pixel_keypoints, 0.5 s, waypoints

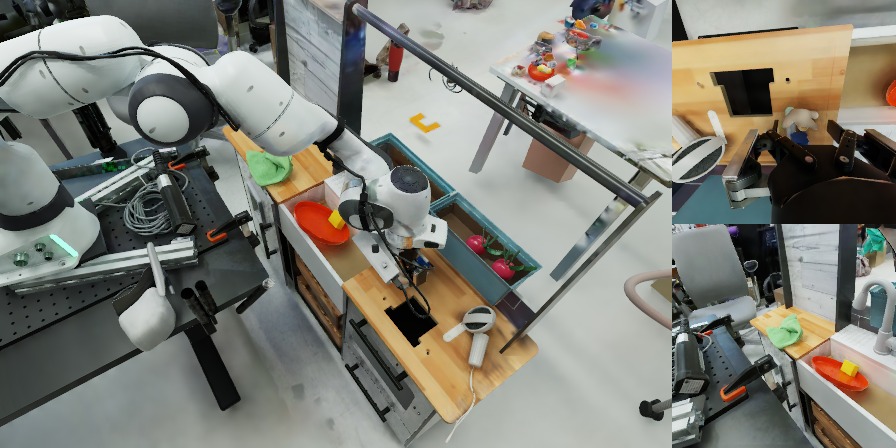R 165 120 1029, 9 59 80, -52 -66 55, 81. Camera 927, 1 -60 -80

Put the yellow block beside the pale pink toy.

R554502454564566460542525458
